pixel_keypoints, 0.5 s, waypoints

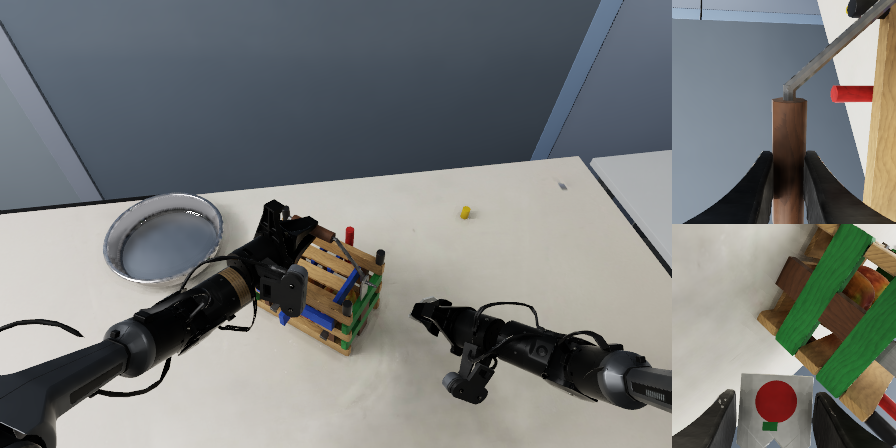R 149 151 721, -57 -8 82, -72 -42 -54, 41. L -43 9 667, 65 -43 63, -10 77 63, 18. Camera 746, 0 -65 -76

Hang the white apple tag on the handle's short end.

R639647493573617465558621455 L411567500471518493473500507
